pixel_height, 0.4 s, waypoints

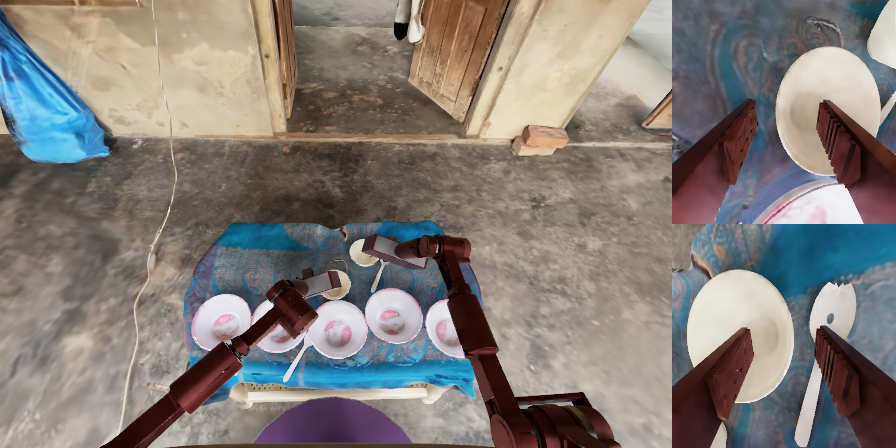R 139 850 527, -23 86 45, 93 34 -17, 41. L -41 849 418, 24 86 45, 93 -34 16, 40. Base. Camera 904, 1 79 61, 100 -1 0

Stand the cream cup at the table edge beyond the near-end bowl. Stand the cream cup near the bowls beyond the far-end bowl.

R378255045500500501459 L319287046500499501460 B500500500
